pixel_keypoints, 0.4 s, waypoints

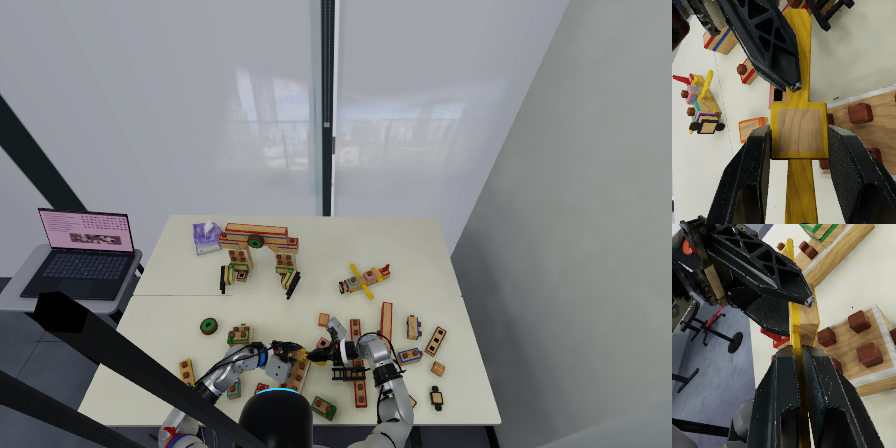R -70 364 895, -97 20 15, 15 -3 99, 5. L -108 358 901, 76 17 62, -29 95 10, 31. Camera 1000, 2 -68 -73

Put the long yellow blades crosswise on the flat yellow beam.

R517687500474698505475695495 L422698501458708502465675500
